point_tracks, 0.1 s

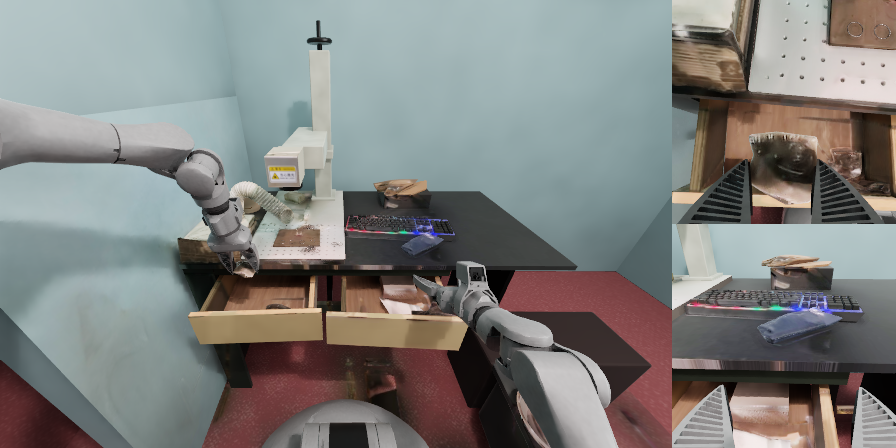R 298 162 721, 0 -10 99, 100 -1 -1, 119. L -273 132 729, 0 72 70, 100 -5 6, 61. Base. Camera 510, 0 -87 -50
0: (456.9, 294.7, 0.602)
1: (413.5, 279.0, 0.721)
2: (460.6, 278.7, 0.721)
10: (232.8, 241.5, 0.646)
11: (258.4, 267.4, 0.732)
12: (230.8, 269.2, 0.727)
base: (0.000, 0.000, 0.000)

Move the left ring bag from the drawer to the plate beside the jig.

0: (456.9, 294.6, 0.601)
1: (413.5, 279.0, 0.721)
2: (460.6, 278.7, 0.720)
10: (231.9, 228.5, 0.636)
11: (255.2, 254.4, 0.727)
12: (233.4, 255.2, 0.725)
